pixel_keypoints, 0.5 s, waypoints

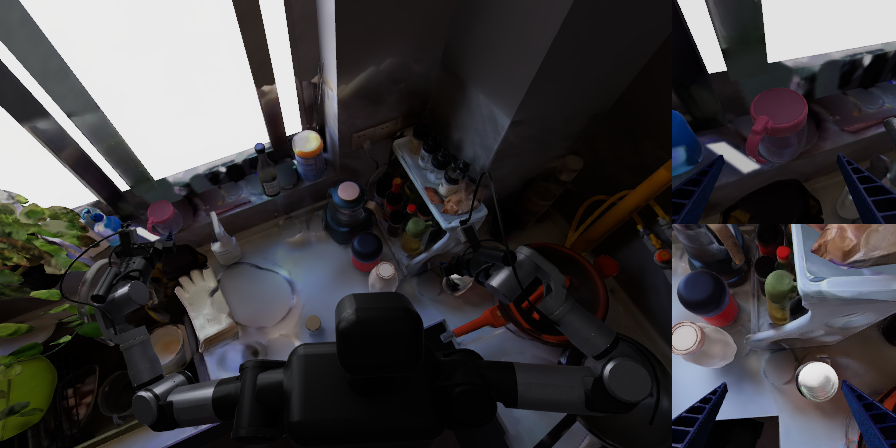R 350 94 1125, -18 -11 98, 94 -32 13, 103. L -563 30 1199, -8 -63 77, 100 -9 3, 103. Camera 1352, -2 -48 -88

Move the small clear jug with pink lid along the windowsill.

L313519570346483562309484568
